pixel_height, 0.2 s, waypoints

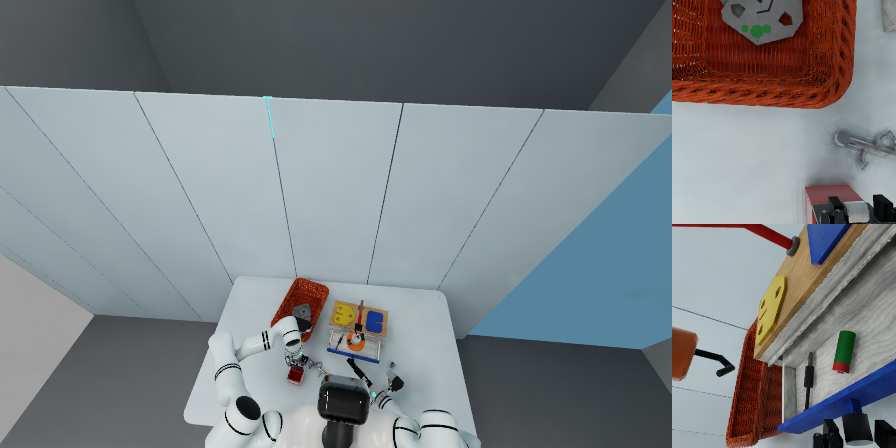R 92 1257 342, -56 34 76, 43 90 -9, 36. L -139 1227 339, 0 100 0, 96 0 -27, 33. Camera 1340, 1 73 68, 100 -2 0

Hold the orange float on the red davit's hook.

R352364083500500500501 L299361115500500499501
